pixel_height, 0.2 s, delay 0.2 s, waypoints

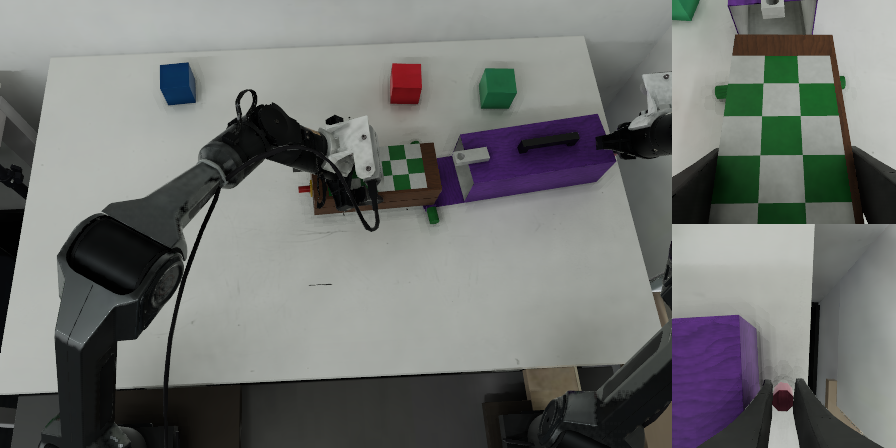R 452 788 450, -3 91 40, 100 -1 8, 13. L 49 775 391, 67 73 11, 10 6 -99, 80. Camera 853, 0 93 37, 100 0 0

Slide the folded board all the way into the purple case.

R621144064500499499487 L377167090495492490459
